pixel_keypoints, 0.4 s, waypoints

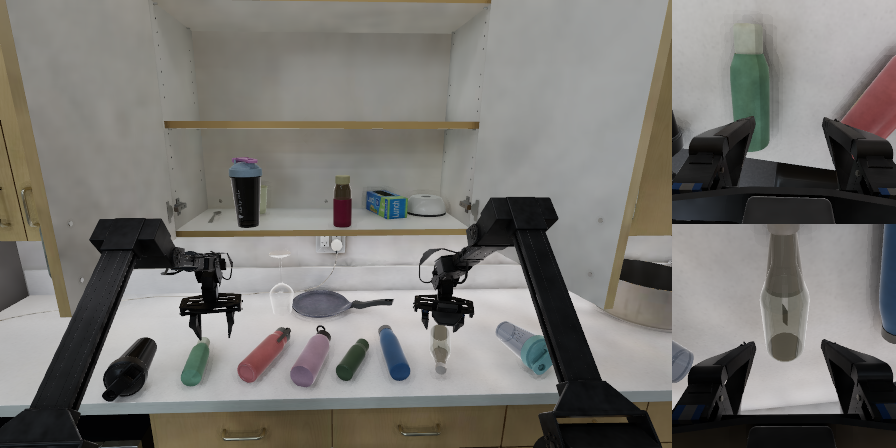R 292 290 998, 8 84 54, -97 -6 22, 67. L -323 294 950, -3 92 39, 98 -4 17, 68. Camera 627, 0 -97 -25

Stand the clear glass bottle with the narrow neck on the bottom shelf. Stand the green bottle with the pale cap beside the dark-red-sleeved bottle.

R607620523622668520587661523 L352618476377672479339676479
